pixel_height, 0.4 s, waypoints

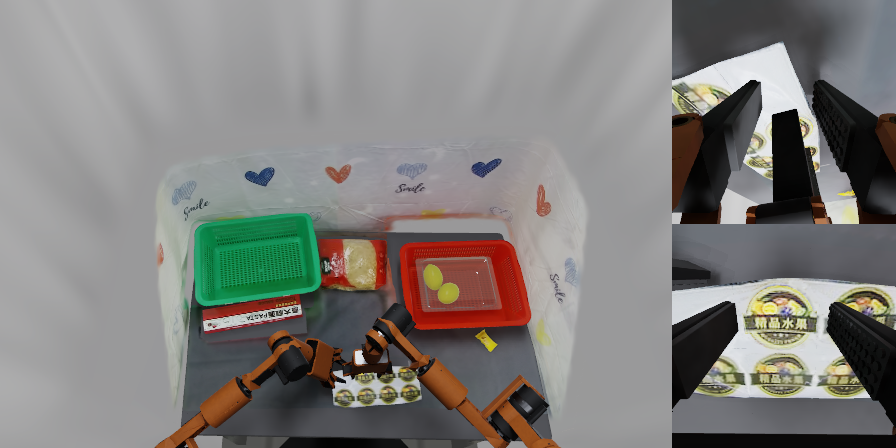R 101 1316 287, 0 100 0, 100 0 6, 62. L 39 1310 291, 44 90 0, 20 -10 97, 36. Camera 1330, 1 87 50, 100 -2 0

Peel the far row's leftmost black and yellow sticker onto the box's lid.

R365376007500500501501 L342372020500500500501
